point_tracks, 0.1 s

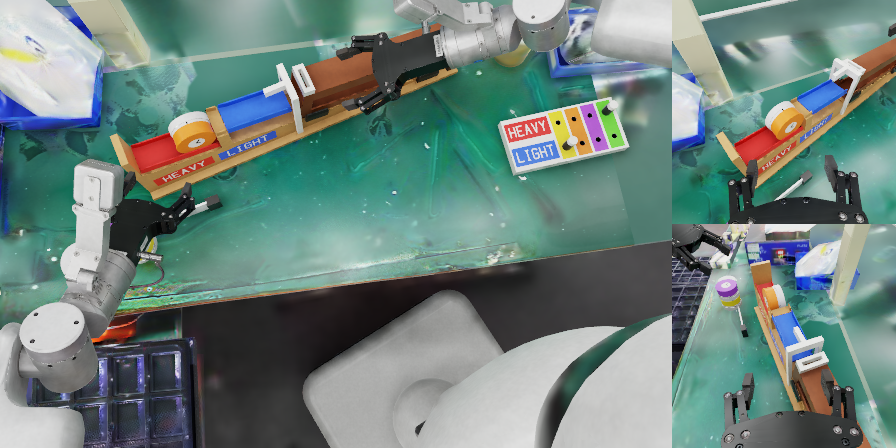R 21 -202 819, -90 19 39, -11 -97 23, 70. L -236 -47 783, 16 -69 71, 98 19 -4, 70. Camera 948, 0 -22 -97
0: (434.8, 51.2, 0.772)
1: (354.8, 107.8, 0.808)
2: (347.4, 48.7, 0.829)
10: (119.1, 254.2, 0.698)
11: (190.4, 194.8, 0.781)
12: (124.6, 182.0, 0.785)

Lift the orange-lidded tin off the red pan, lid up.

0: (434.8, 51.3, 0.772)
1: (354.9, 108.2, 0.809)
2: (347.4, 48.6, 0.829)
10: (116.5, 247.8, 0.699)
11: (190.8, 193.0, 0.783)
12: (125.2, 176.6, 0.786)
